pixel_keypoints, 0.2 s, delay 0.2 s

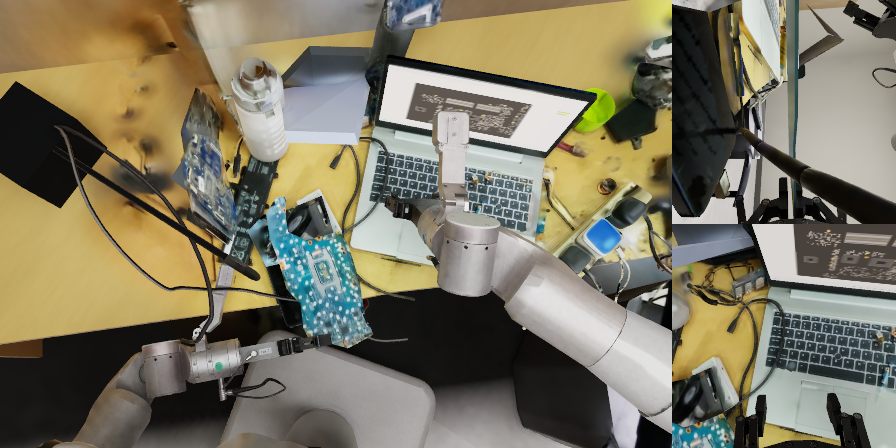R 122 -36 872, -9 -28 95, 99 4 11, 57. L -19 189 924, 98 -15 14, 10 -23 -97, 5. Camera 1000, 0 -24 -97

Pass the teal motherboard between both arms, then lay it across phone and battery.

R594491515554456514599461512 L400697504473677506473677501
